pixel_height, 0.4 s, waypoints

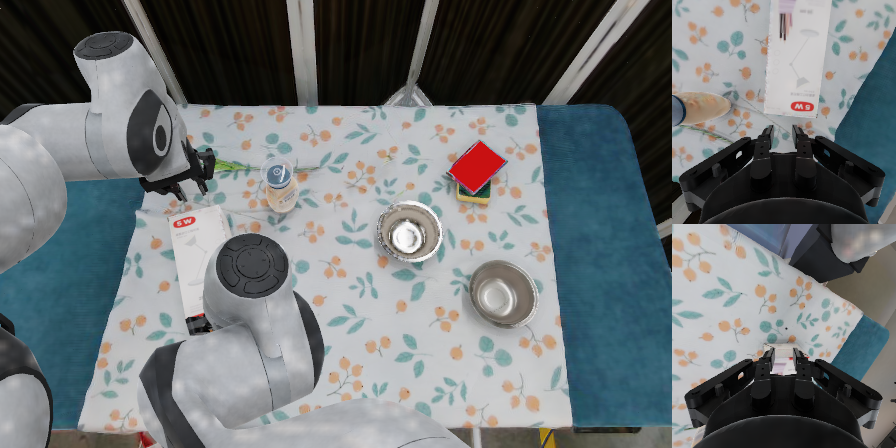R -168 706 112, -28 96 -1, -89 -26 -38, 30. L -267 723 359, 3 99 -11, -92 -1 -39, 30. Camera 843, 1 93 37, 100 -1 0

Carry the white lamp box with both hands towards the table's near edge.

R214322119499513502501 L187189116500509499500
